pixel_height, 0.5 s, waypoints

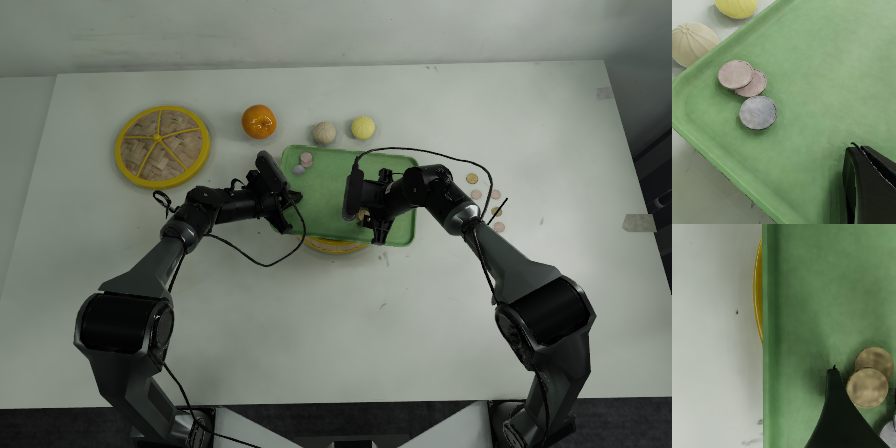R 44 828 337, -40 91 13, 13 -9 99, 33. L -97 831 376, 64 66 39, 52 0 -85, 0. Camera 912, -2 93 36, 100 2 0

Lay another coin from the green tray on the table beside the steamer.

R365215082500500499489 L295198081
